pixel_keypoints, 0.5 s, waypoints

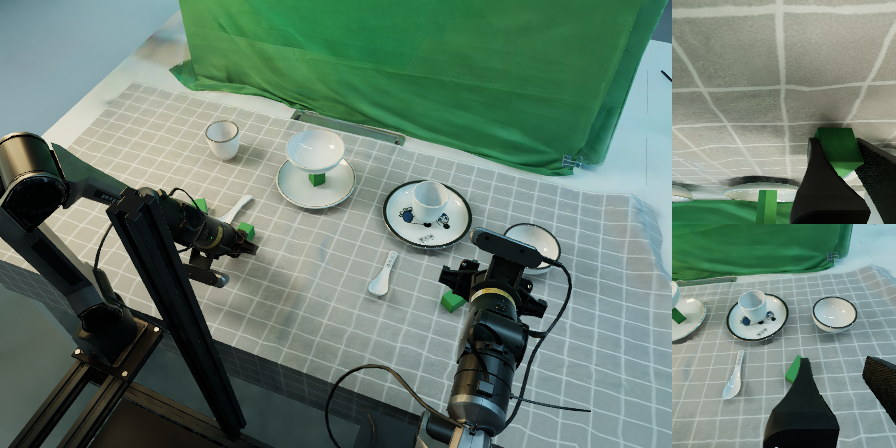R 233 74 782, 27 -24 93, 93 33 -18, 48. L -204 40 1058, 20 18 96, -92 -31 25, 28. Camera 875, 0 -62 -78

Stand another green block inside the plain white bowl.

R655620500631561500679586499 L372508480395518479404522486
